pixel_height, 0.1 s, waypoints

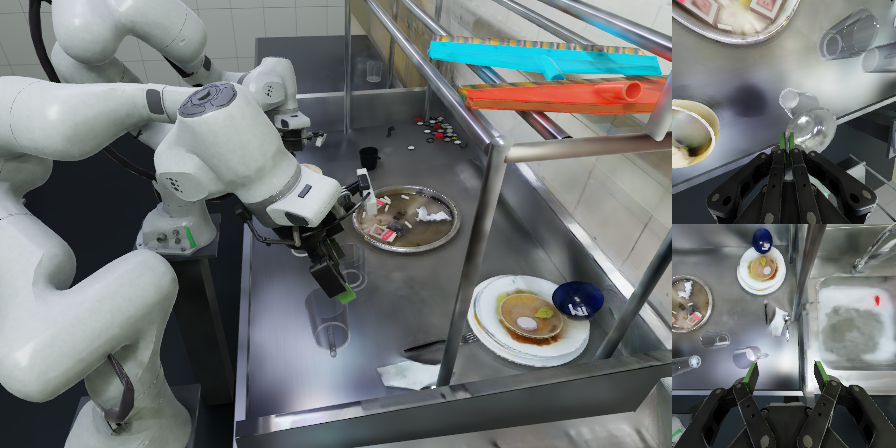R 18 493 505, 48 88 8, 15 0 -99, 87. L -126 695 1084, 8 96 -28, -9 -27 -96, 7. Camera 850, 0 61 79, 100 -1 0

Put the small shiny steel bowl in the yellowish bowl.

R345277358500500500499 L292175153497506504493
